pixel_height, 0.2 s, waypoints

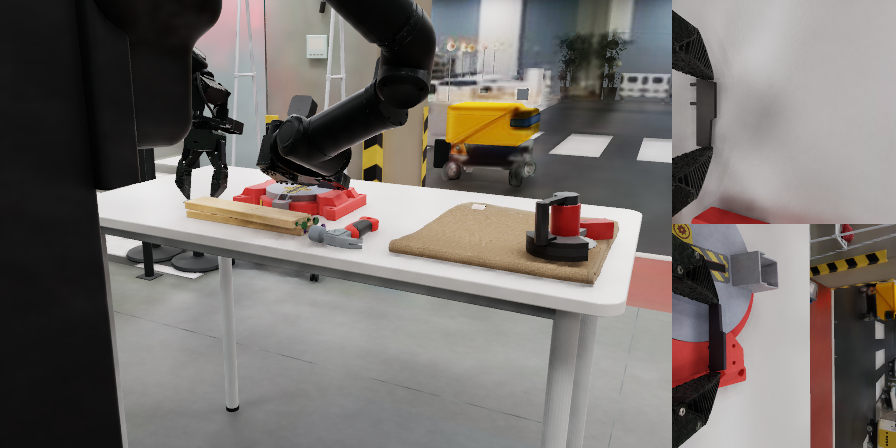R -13 298 1351, 40 46 79, 89 0 -45, 65. L -316 344 1399, -11 97 -24, 92 0 -40, 64. Camera 349, 0 27 96, 100 0 0

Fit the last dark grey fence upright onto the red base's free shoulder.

R330186051500500500490 L198191031500499500493
